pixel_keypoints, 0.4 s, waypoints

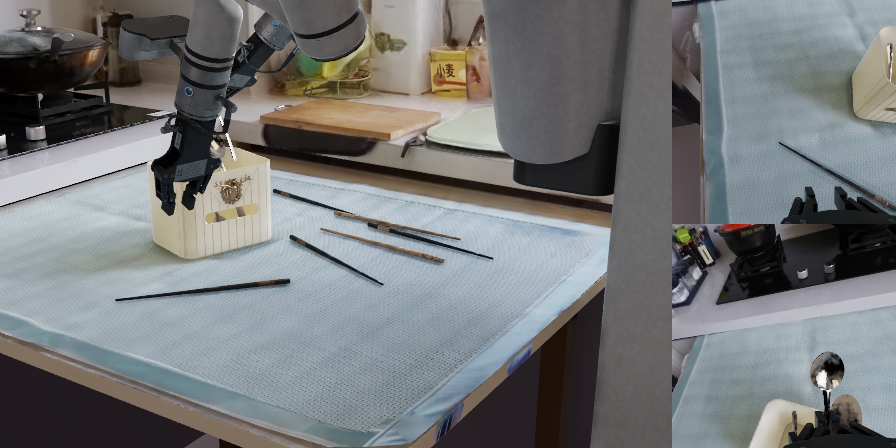R -194 -195 1497, -67 63 41, 49 -5 87, 6. L -200 -29 1213, -26 79 56, 71 -23 66, 24. Camera 511, -1 -95 -32

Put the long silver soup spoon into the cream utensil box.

R420299496363368499369368496 L361347500359460501328473499
